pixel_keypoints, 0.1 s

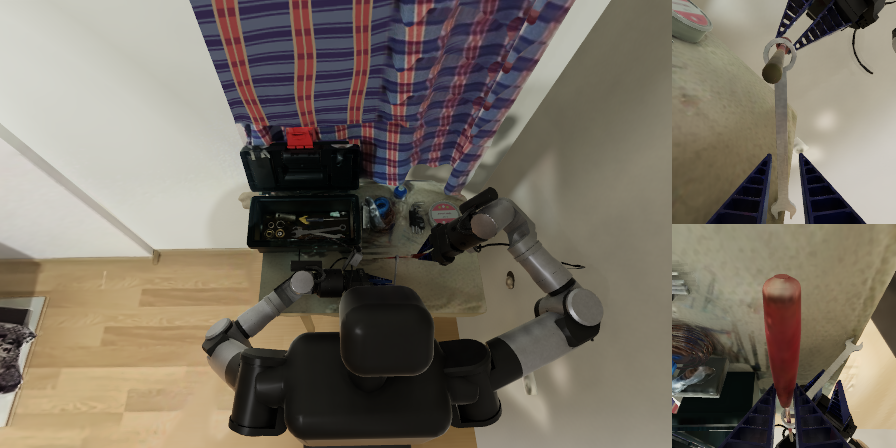R 261 97 1104, -39 40 83, 2 90 -43, 17. L 171 186 1129, 99 -2 13, 13 34 -93, 27. Camera 1185, -1 -43 -90

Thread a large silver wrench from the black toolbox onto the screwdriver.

R609526500584543497585552504 L511591499551595495546582503
